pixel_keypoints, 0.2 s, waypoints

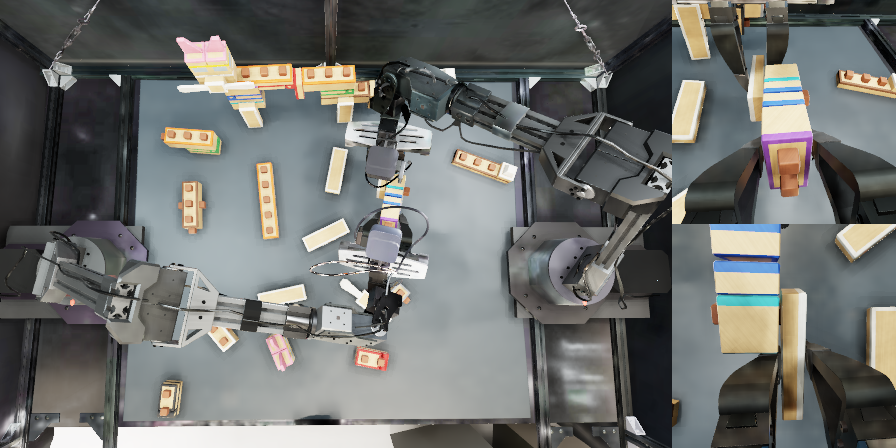R 95 -98 793, 1 60 80, -98 -14 11, 15. L 99 -10 748, 21 -81 54, 98 14 -17, 31. Camera 850, 2 -11 -99

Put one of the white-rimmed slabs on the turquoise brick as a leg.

R554353510555426508545425507 L546575507558491512548489505
